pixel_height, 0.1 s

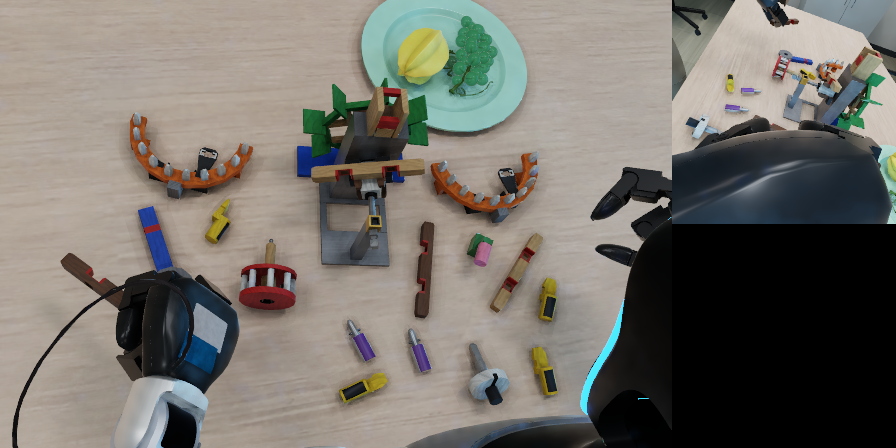R 377 545 270, -90 44 -5, -20 -31 93, 24, tips -33 70 132, -35 100 126, -59 42 53. L -55 626 174, -42 87 25, 58 4 82, 13, tips 23 74 117, 24 94 119, 54 44 49. Camera 728, 17 89 42, 98 -19 0

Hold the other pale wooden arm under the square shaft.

R591240175508493482497t500500500i500500500 L153307114504501499487i500501500
